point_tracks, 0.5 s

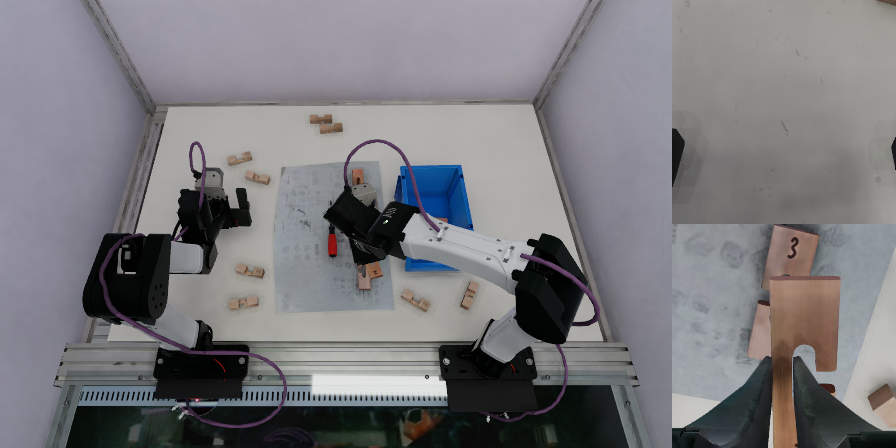R 63 63 919, -9 1 100, 97 -25 9, 8. L -268 -52 1060, 7 -63 78, 100 2 -7, 87. Camera 948, -2 -48 -88
0: (375.1, 256.3, 0.799)
1: (358.8, 254.4, 0.917)
2: (371.1, 251.1, 0.920)
10: (215.8, 233.9, 0.967)
11: (250.6, 203.7, 1.056)
12: (209.2, 202.8, 1.064)

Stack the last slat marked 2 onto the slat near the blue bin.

0: (363.6, 270.9, 0.860)
1: (355.1, 261.4, 0.980)
2: (363.6, 261.2, 0.980)
10: (215.7, 233.9, 0.966)
11: (250.6, 203.6, 1.056)
12: (209.2, 202.7, 1.064)
